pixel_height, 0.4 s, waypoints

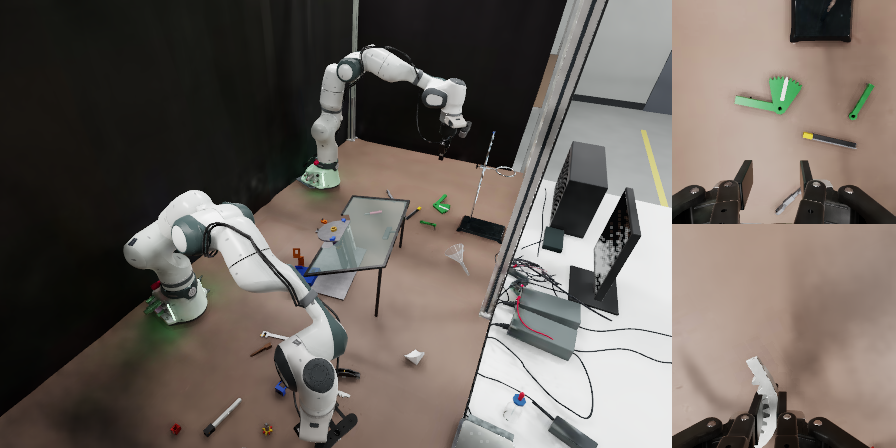R -54 1077 517, -6 98 18, -79 7 -61, 15. L 511 826 1663, -2 100 1, -47 0 -88, 43. Camera 1122, 0 60 80, 100 0 0

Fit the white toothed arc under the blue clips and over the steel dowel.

R315362159531515503485 L420153357488493492499
